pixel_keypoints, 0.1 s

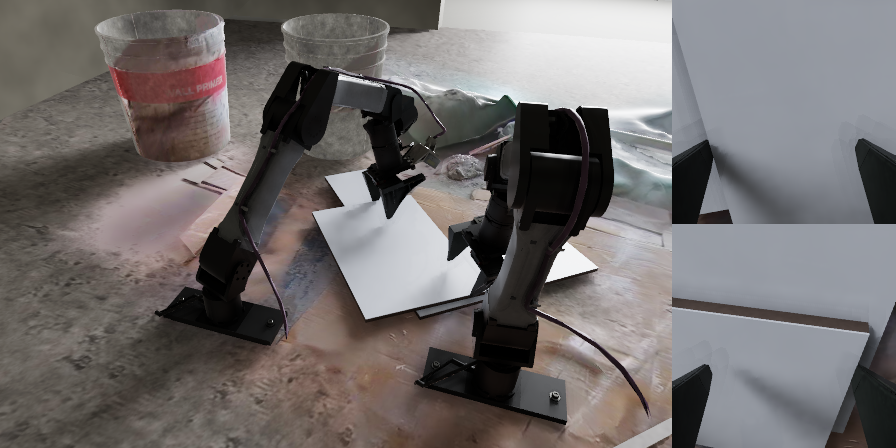R 245 92 931, -3 71 71, 31 68 -66, 87. L 110 -44 1127, 27 83 48, 27 42 -87, 87. Camera 644, 0 -82 -57

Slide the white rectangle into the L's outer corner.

R647498506613530505640595513 L546409491572492480556469486
